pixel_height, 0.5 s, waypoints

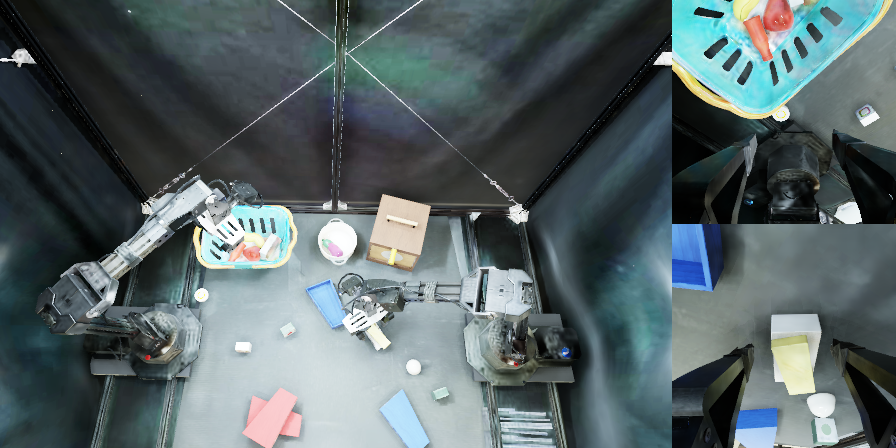R 124 1226 260, 11 97 -20, 85 1 53, 61. L -271 1000 431, -2 100 -4, 74 -1 -67, 62. Camera 1252, 1 90 43, 100 -2 0

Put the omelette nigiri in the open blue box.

R373330024499500497501 L221242252500500500500
